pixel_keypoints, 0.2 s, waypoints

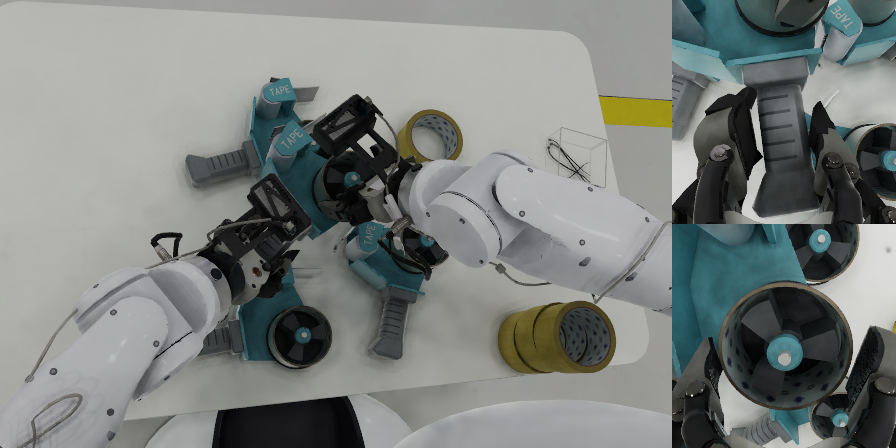R 19 -51 776, -52 -14 84, 71 -62 34, 96. L -72 22 746, 43 -31 85, 63 77 -4, 36. Camera 848, 24 -25 -94

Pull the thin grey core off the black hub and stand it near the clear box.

R571456501493469510533417492 L386582500447536501437517499
